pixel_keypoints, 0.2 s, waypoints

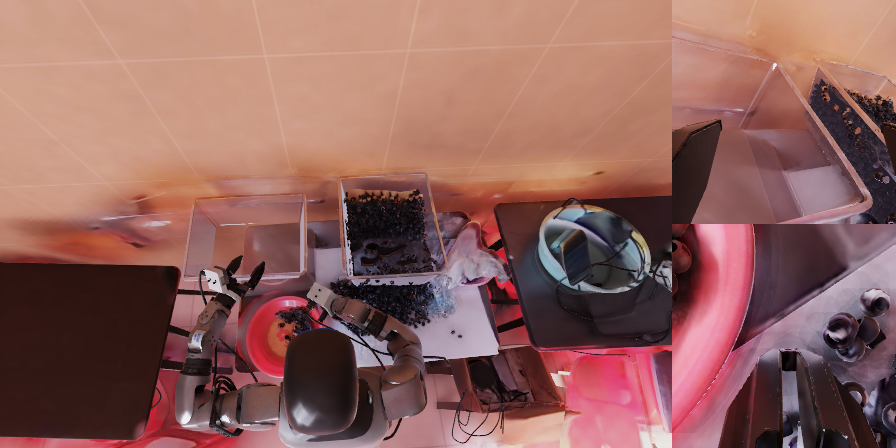R -38 248 1053, -43 14 89, 49 -79 36, 6. L -224 100 893, 43 -77 47, 83 13 -54, 79. Camera 1073, 0 -43 -90

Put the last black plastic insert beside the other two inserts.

R509625470489624474492617471 L389617500430563497401552502
